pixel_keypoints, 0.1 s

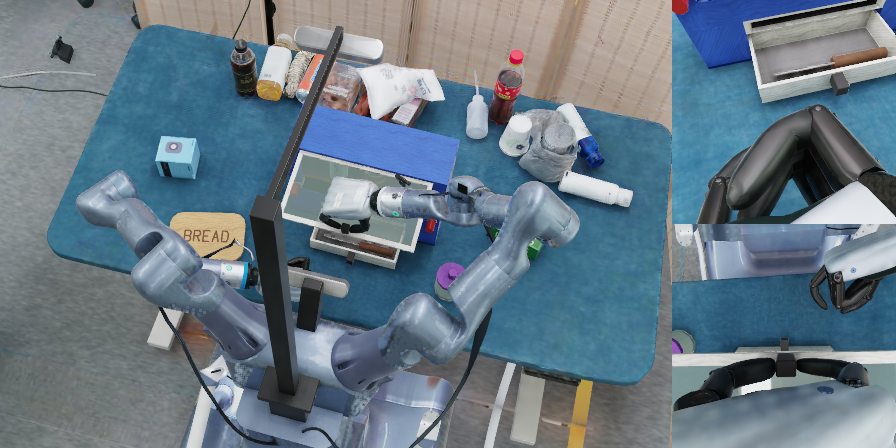R 21 9 1761, -4 59 80, -95 -26 14, 17, tips -1 96 112, -14 115 144, -20 78 90, -37 80 83, -54 81 72. L -72 98 1918, 34 -23 91, 87 46 -20, 24, tips -1 96 120, 19 117 149, 19 79 82, 36 83 73, 54 83 67. Camera 1787, 0 -49 -87

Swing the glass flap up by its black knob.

R515442495516504493506500492t500500500i500500500l500500500 L446591500477575500458559500t500500499i500499500r500500500l500500500
